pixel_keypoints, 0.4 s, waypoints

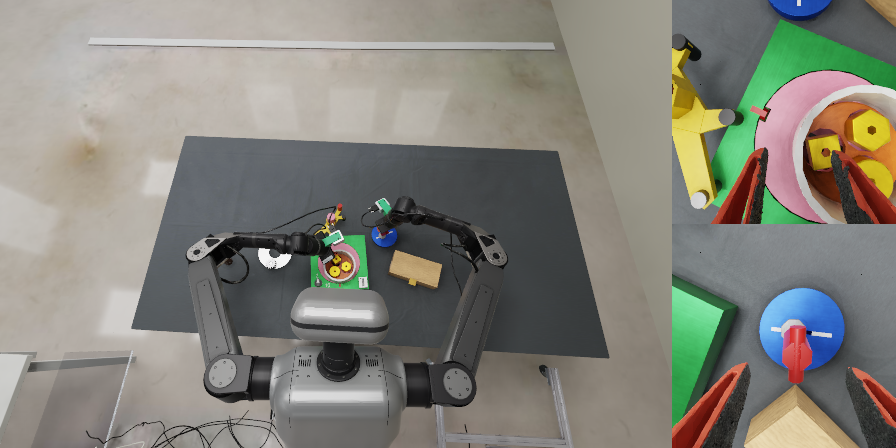R 194 11 1170, -7 21 98, 88 -44 16, 60. L -15 91 1138, 45 12 89, 44 84 -33, 40. Camera 1225, 0 -37 -93

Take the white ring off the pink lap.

R558494500540512499560496501 L480536498500551497493525499
